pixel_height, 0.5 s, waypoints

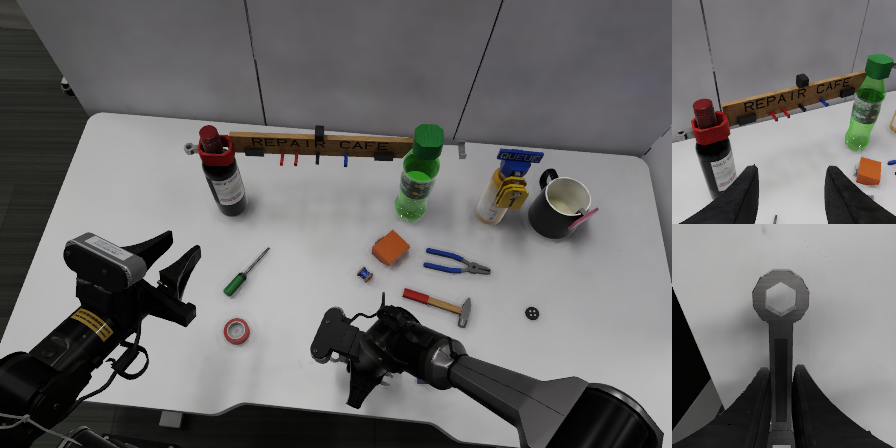R 40 864 191, -14 99 5, 40 0 92, 10. L -193 595 272, 44 34 83, 88 -1 -47, 36. Camera 938, 0 89 46, 100 0 0

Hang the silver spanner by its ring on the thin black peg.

R298312110549518560490 L178250343500500500501
